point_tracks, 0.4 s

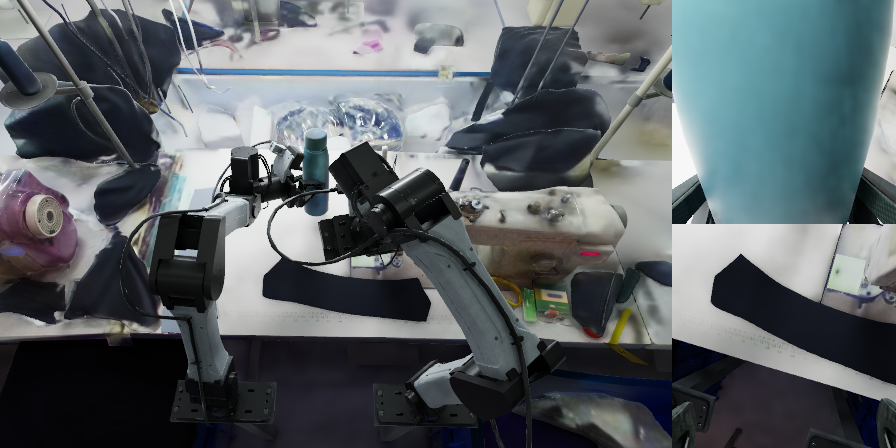R 29 34 691, -22 24 94, 95 -14 26, 88. L -56 -109 978, 83 -24 50, 54 58 -61, 62. Camera 915, 0 -53 -85
0: (375.3, 227.4, 0.578)
1: (322.9, 248.6, 0.677)
2: (382.3, 238.9, 0.705)
10: (267.4, 188.9, 0.917)
11: (321.5, 187.9, 0.953)
12: (304.3, 170.4, 1.003)

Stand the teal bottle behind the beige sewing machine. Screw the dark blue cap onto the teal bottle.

0: (375.0, 227.4, 0.577)
1: (321.5, 247.7, 0.675)
2: (381.1, 238.0, 0.705)
10: (275.0, 169.5, 0.901)
11: (326.1, 163.8, 0.943)
12: (317.4, 153.7, 0.967)
